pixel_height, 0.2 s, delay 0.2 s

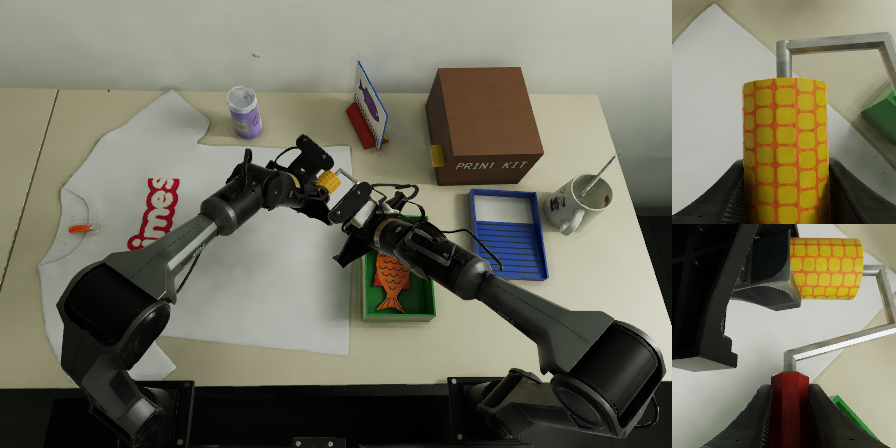R 53 730 316, -37 78 51, 69 -14 71, 20. L -19 751 382, 37 85 37, 72 -1 -69, 41. Camera 874, 3 92 39, 100 -3 0

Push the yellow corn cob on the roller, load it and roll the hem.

R353222144500500500484 L316193123500499499526
